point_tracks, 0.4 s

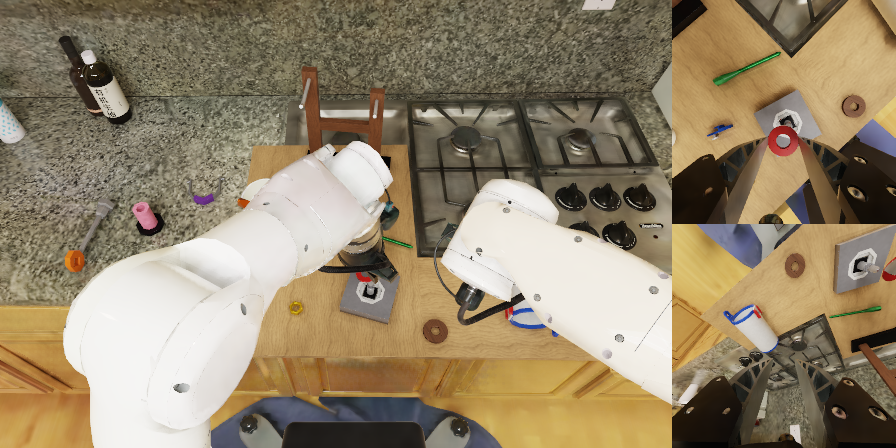R 241 48 728, 28 14 95, -83 -47 31, 30. L 51 85 854, 15 46 87, 69 58 -43, 35. Camera 877, -3 -57 -82
0: (497.0, 248.3, 0.614)
1: (509.4, 263.3, 0.720)
2: (479.1, 247.4, 0.735)
10: (356.9, 242.5, 0.749)
11: (375.8, 281.1, 0.842)
12: (353.8, 262.0, 0.865)

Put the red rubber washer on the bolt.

0: (496.9, 248.5, 0.614)
1: (509.5, 263.5, 0.720)
2: (478.9, 247.5, 0.736)
10: (362.1, 241.5, 0.748)
11: (379.9, 279.2, 0.842)
12: (359.9, 261.9, 0.864)
